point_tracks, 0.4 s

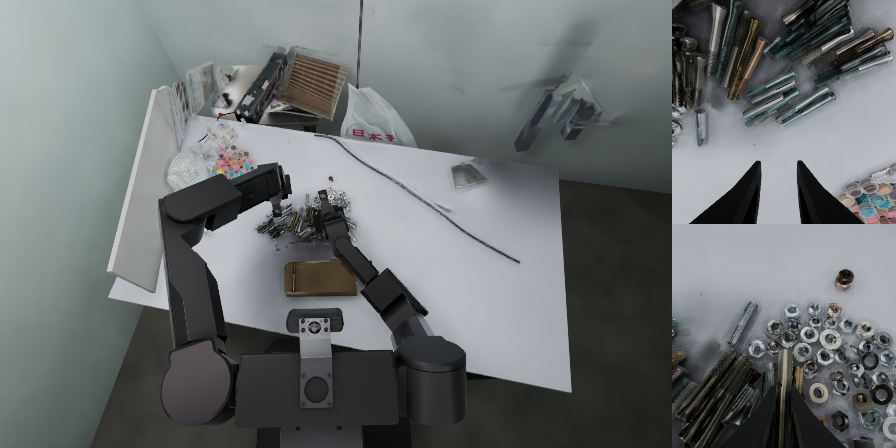R -41 -44 1240, -23 -36 90, 95 -30 12, 10. L -190 -87 1198, 0 33 94, -99 15 -5, 25. Camera 1144, -2 -41 -91
0: (331.9, 223.9, 1.132)
1: (319.9, 212.4, 1.238)
2: (328.3, 209.8, 1.242)
10: (272.4, 181.4, 1.085)
11: (271.7, 198.5, 1.197)
12: (285.2, 196.5, 1.199)

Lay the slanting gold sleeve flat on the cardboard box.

0: (331.9, 219.8, 1.101)
1: (320.1, 208.3, 1.207)
2: (327.4, 206.0, 1.210)
10: (272.5, 181.4, 1.085)
11: (271.8, 198.5, 1.197)
12: (285.1, 196.5, 1.200)
